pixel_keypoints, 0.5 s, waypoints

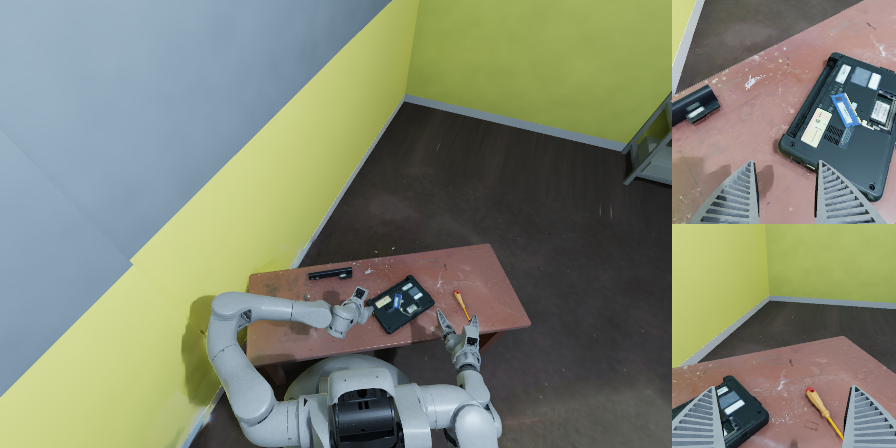R 444 335 1206, 17 -47 87, 98 13 -12, 119. L 112 331 1328, 30 10 95, 87 38 -31, 58. Camera 1382, -2 -62 -78

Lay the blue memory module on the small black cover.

R624672500600630500638639500 L543618528554617529539609524
